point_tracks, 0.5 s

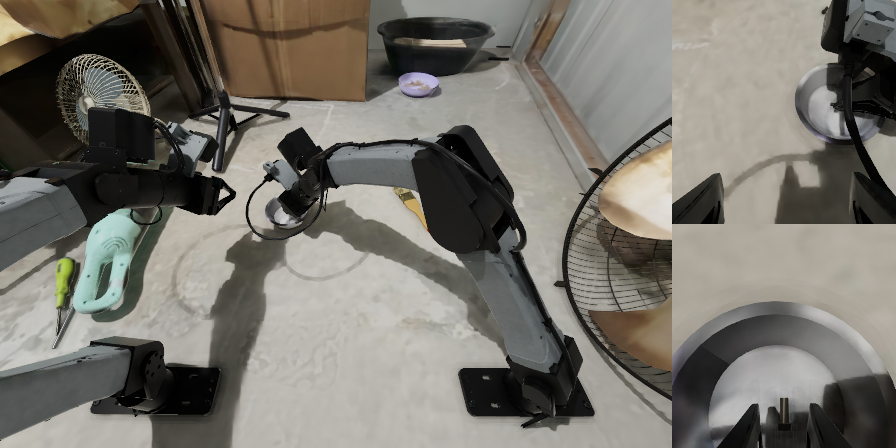R -119 -44 701, -48 28 83, 55 -65 53, 25. L -237 -68 545, 29 -10 95, 92 29 -25, 62. Camera 545, -1 -64 -77
0: (308.1, 188.7, 0.601)
1: (284.1, 212.1, 0.689)
2: (295.2, 201.4, 0.713)
10: (163.1, 188.7, 0.431)
11: (233.8, 195.3, 0.535)
12: (200.4, 184.6, 0.555)

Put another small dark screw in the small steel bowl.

0: (314.3, 172.4, 0.573)
1: (283.8, 194.6, 0.657)
2: (295.4, 183.6, 0.681)
10: (163.2, 188.8, 0.431)
11: (234.1, 195.4, 0.535)
12: (200.4, 184.7, 0.555)
